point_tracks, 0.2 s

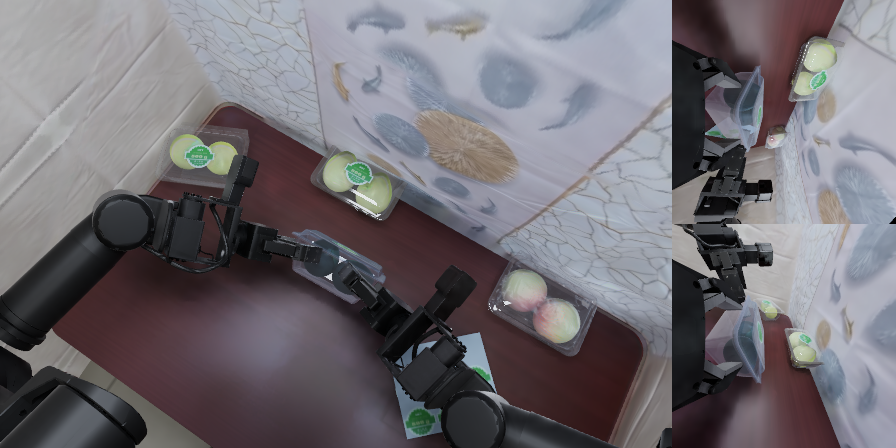R 40 93 848, -45 -49 74, 59 46 66, 80. L -49 46 861, 84 20 51, 49 13 -86, 80. Camera 980, 0 -34 -94
0: (398.3, 324.9, 0.759)
1: (342.4, 267.0, 0.815)
2: (375.8, 290.3, 0.881)
10: (241.9, 237.9, 0.800)
11: (320.9, 256.2, 0.818)
12: (295.1, 246.1, 0.904)

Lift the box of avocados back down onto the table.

0: (387.9, 339.0, 0.772)
1: (332.1, 282.0, 0.825)
2: (364.6, 302.2, 0.893)
10: (243.5, 256.9, 0.814)
11: (320.8, 275.3, 0.829)
12: (297.4, 264.2, 0.914)
